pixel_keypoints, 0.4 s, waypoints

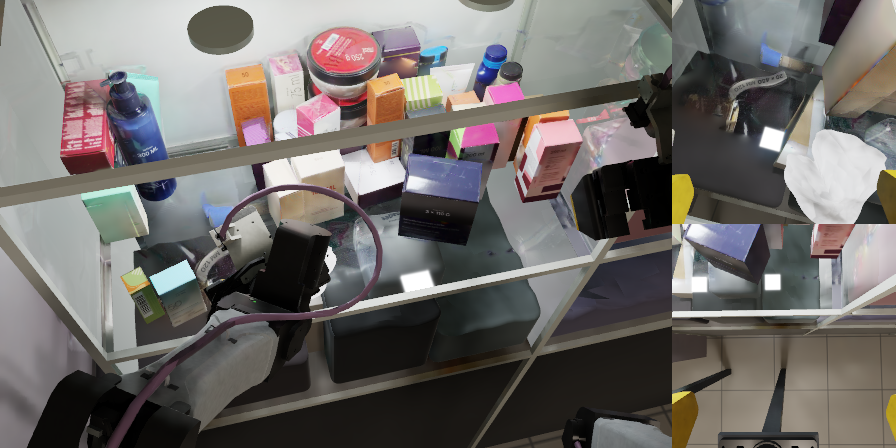R 298 -22 627, -10 10 99, 98 -17 11, 94. L -97 59 842, -24 -23 94, 87 -48 10, 93. Camera 820, 0 -56 -83

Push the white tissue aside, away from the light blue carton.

R872437500 L466582561490507549417569557
